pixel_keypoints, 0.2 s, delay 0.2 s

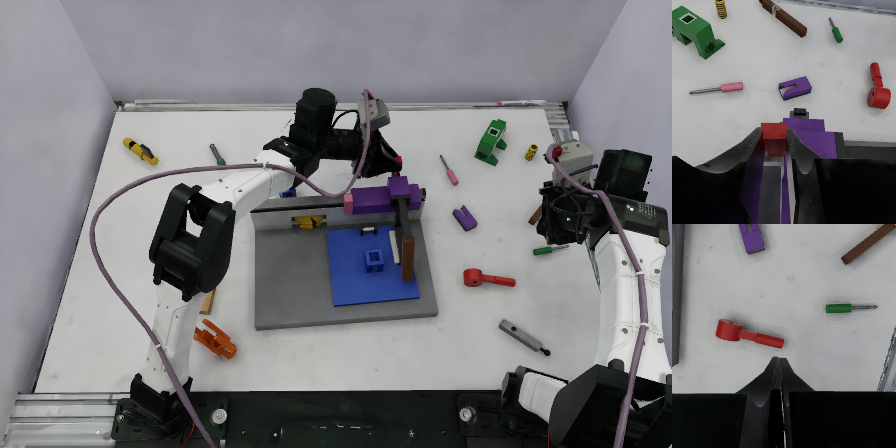R 362 4 874, -14 -14 98, 98 -17 12, 0. L 115 -122 971, 98 3 21, 10 82 -57, 17. Camera 954, 0 -52 -86

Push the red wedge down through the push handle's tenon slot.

R748521500700505500710502500 L500410519559421522558411512
